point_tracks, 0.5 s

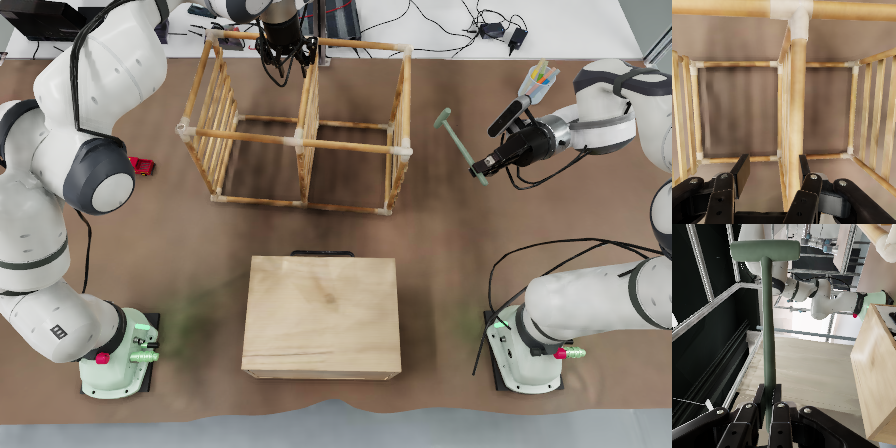R 285 -111 851, -85 38 -36, -21 38 90, 12. L -102 -362 1014, 9 40 91, 99 3 -11, 51. Camera 1160, 2 -42 -91
0: (519.6, 149.9, 0.894)
1: (481.9, 164.9, 0.837)
2: (473.8, 172.7, 0.866)
10: (283.3, 31.2, 0.904)
11: (308.0, 72.2, 1.010)
12: (278.8, 72.4, 1.017)

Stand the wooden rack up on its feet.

0: (519.6, 149.9, 0.894)
1: (480.4, 166.4, 0.842)
2: (475.2, 171.3, 0.860)
10: (290.6, 34.4, 0.915)
11: (314.8, 75.3, 1.018)
12: (285.7, 75.7, 1.027)
